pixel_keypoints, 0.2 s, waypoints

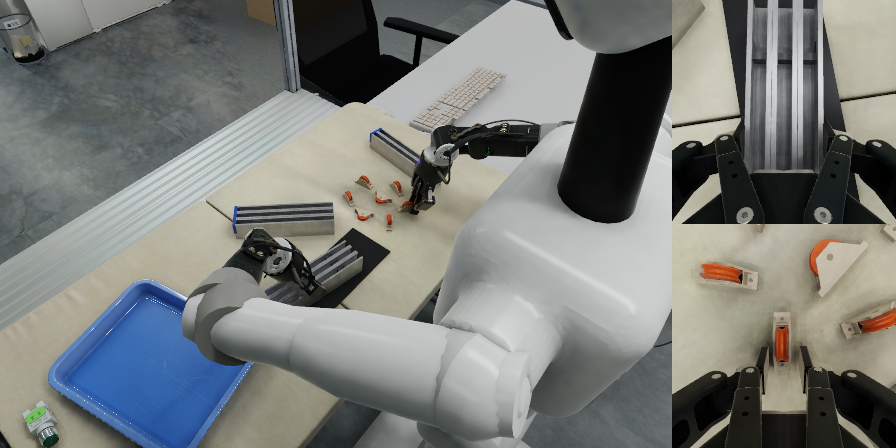R 200 -46 1199, -21 65 73, -4 -75 66, 29. L -54 123 1017, 35 38 85, 64 57 -52, 64. Camera 881, 0 -66 -75

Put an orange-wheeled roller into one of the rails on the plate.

R594423501579483503577465499 L450559499481593510469575489
